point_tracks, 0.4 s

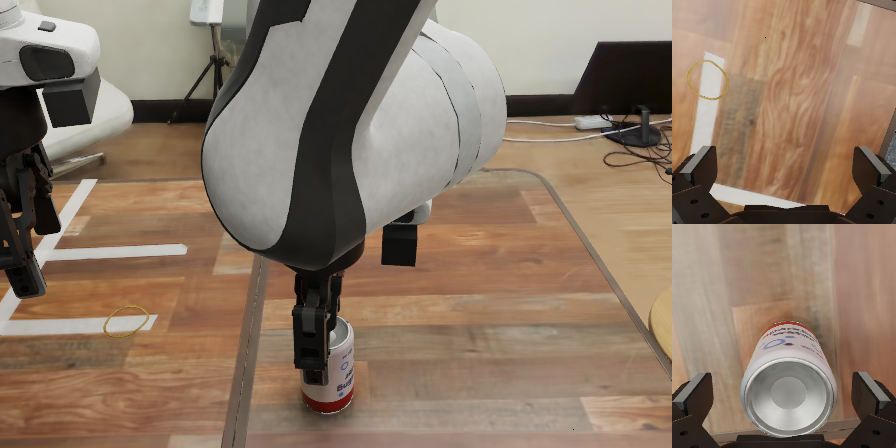R -12 109 535, 1 82 57, -11 57 -81, 85. L -254 27 485, 2 83 56, 26 54 -80, 84. Camera 465, -2 -83 -56
0: (319.5, 236.6, 0.466)
1: (330.0, 301.4, 0.577)
2: (315.6, 383.5, 0.492)
10: (-10.2, 125.8, 0.418)
11: (29.1, 294.1, 0.443)
12: (49.0, 222.8, 0.527)

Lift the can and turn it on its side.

0: (338.8, 151.6, 0.427)
1: (340.0, 241.5, 0.537)
2: (326.4, 317.1, 0.449)
10: (-9.8, 125.0, 0.419)
11: (29.4, 293.4, 0.443)
12: (49.4, 222.0, 0.528)
